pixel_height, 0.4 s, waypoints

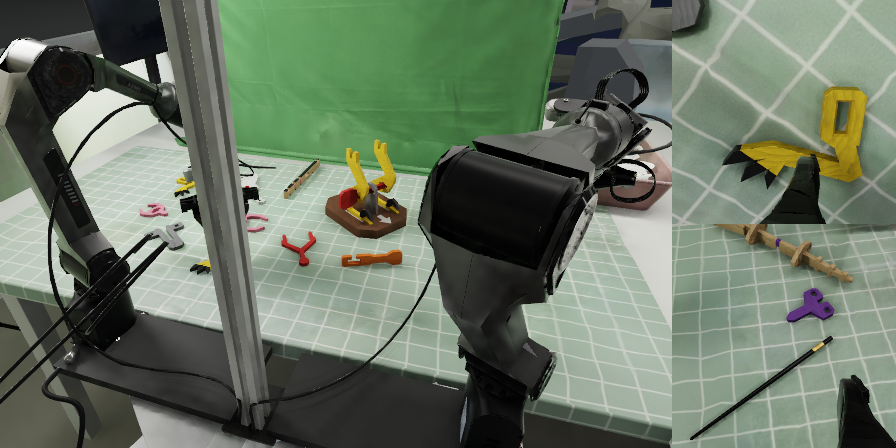R 351 304 592, 29 66 69, 92 -1 -38, 23. L -221 469 718, -1 100 1, 93 0 36, 50. Camera 531, 0 54 84, 100 0 0

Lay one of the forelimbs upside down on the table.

R564185227500500500499 L228252011500500500499
